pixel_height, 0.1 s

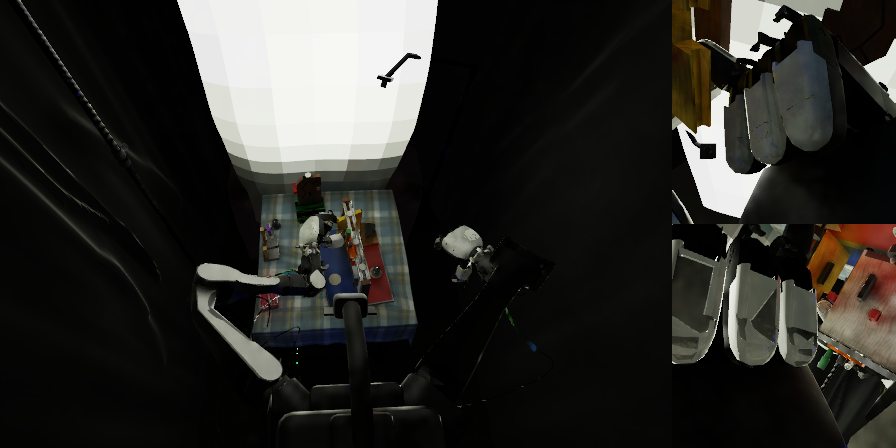R 350 1039 502, -46 89 -8, 37 11 -92, 85, tips 37 131 72, 41 19 87, 26 79 3, 39 82 -12, 57 74 -22. L 32 1027 614, 88 6 48, -48 -1 88, 22, tips 23 -97 80, 24 -53 84, 19 -76 14, 35 -76 4, 52 -75 -7. Camera 1162, 1 85 52, 100 -1 0

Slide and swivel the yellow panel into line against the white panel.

R448261124500500500503t500499500i500501500l500500500 L343227139499509503512t500499500i500501500
